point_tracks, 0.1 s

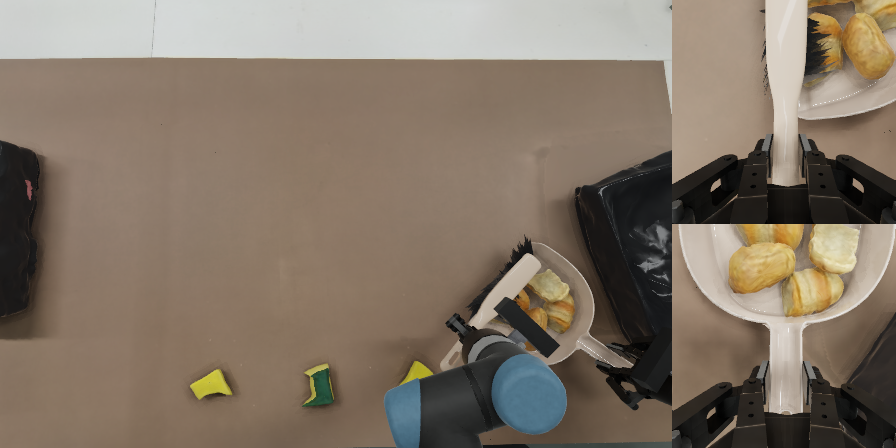R 490 239 767, -17 3 99, 62 -77 13, 28. L 234 196 751, 9 4 100, 72 69 -9, 21. Camera 874, 2 -15 -99
0: (675.7, 380.7, 0.649)
1: (604.8, 369.9, 0.764)
2: (619.5, 347.8, 0.770)
10: (488.8, 355.2, 0.631)
11: (479.4, 345.6, 0.749)
12: (461.6, 328.5, 0.753)

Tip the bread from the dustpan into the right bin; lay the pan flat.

0: (693.3, 387.6, 0.626)
1: (620.0, 367.1, 0.743)
2: (626.4, 357.6, 0.745)
10: (484.7, 348.9, 0.595)
11: (470.7, 335.3, 0.713)
12: (461.5, 326.5, 0.715)
